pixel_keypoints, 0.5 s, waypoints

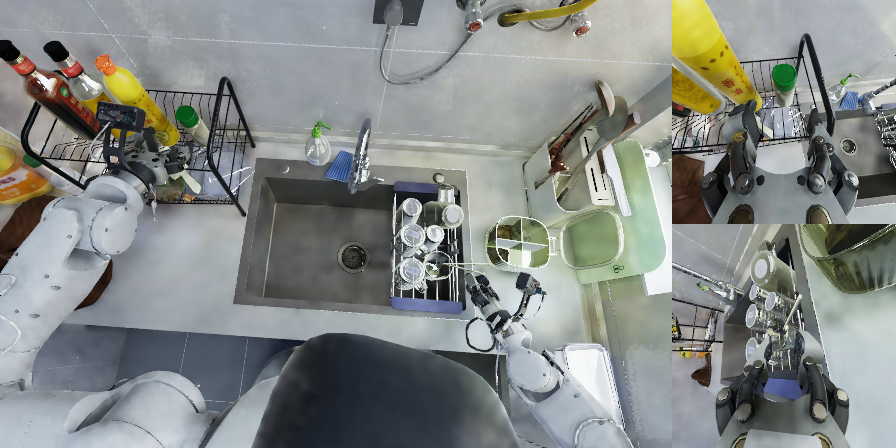R 350 140 873, -25 -69 68, 68 37 63, 29. L -330 -165 685, 15 -68 72, 99 16 -5, 64. Camera 931, 0 -32 -95

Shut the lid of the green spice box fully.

R680670471649600473660608476 L304430502359383501318373502
